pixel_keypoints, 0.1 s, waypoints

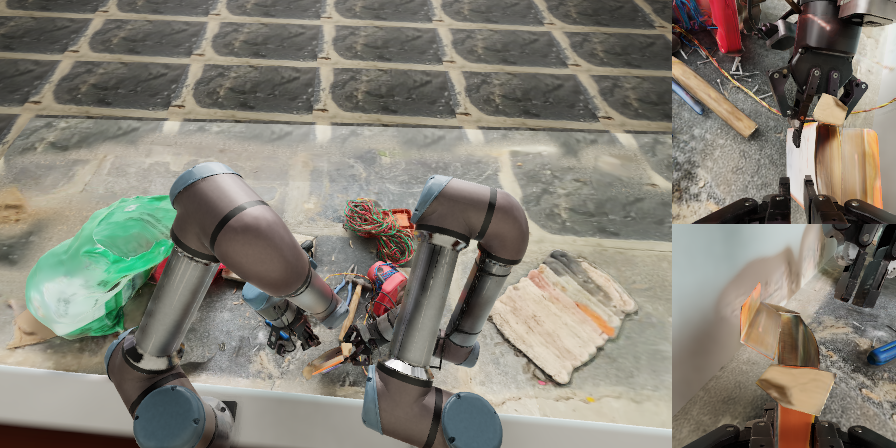R 21 420 1191, -73 59 36, -36 -77 53, 27. L -64 355 1136, 44 62 65, 29 59 -76, 13. Camera 1308, 2 -57 -82

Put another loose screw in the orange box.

R535670500507702506505693494 L441634561457663569452649569
